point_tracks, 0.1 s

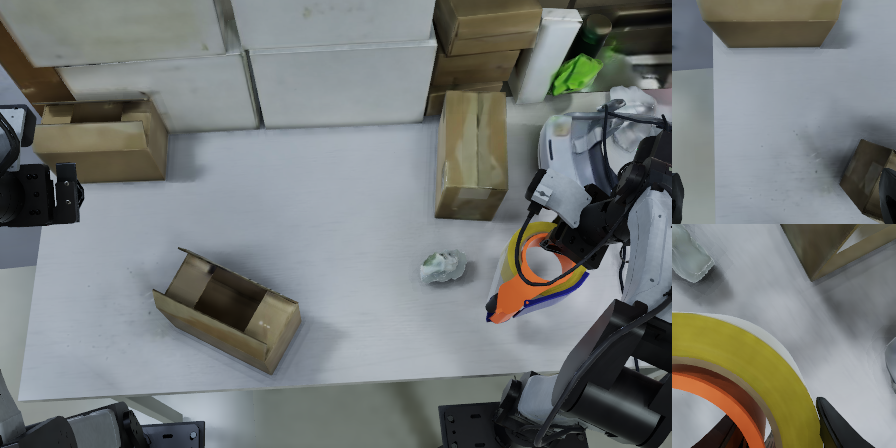R 317 17 941, -31 16 94, 52 -79 31, 33. L -362 -34 775, -2 -5 100, 100 -5 1, 98. Camera 990, 0 -40 -92
0: (611.5, 221.7, 0.828)
1: (545.5, 250.2, 0.932)
2: (560.6, 221.1, 0.949)
10: (-17.6, 196.9, 0.656)
11: (84.6, 193.0, 0.776)
12: (-14.2, 198.3, 0.774)

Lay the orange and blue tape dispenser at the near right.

0: (611.4, 237.5, 0.867)
1: (548.6, 263.4, 0.969)
2: (559.3, 240.8, 0.985)
